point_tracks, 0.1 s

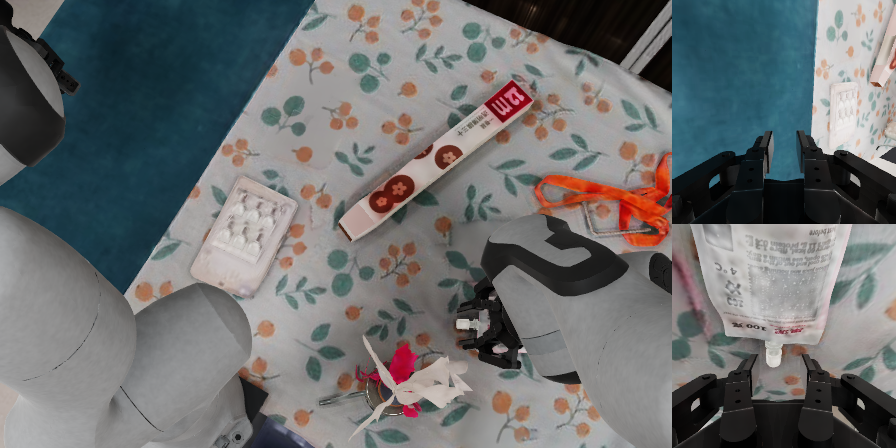R 189 144 1062, -48 25 84, 1 96 -27, 38. L -376 -194 1028, 52 47 71, 73 20 -66, 22. Camera 1091, 0 -27 -96
0: (529.8, 313.4, 0.961)
1: (469.0, 305.6, 1.070)
2: (471.6, 346.6, 1.054)
10: (-14.3, 22.9, 0.942)
11: (68.0, 82.4, 1.014)
12: (52.9, 80.2, 1.042)

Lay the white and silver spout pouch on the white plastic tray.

0: (526.1, 310.2, 0.968)
1: (466.6, 303.1, 1.078)
2: (469.2, 343.7, 1.062)
10: (-14.3, 22.9, 0.942)
11: (67.9, 82.4, 1.014)
12: (52.9, 80.2, 1.041)
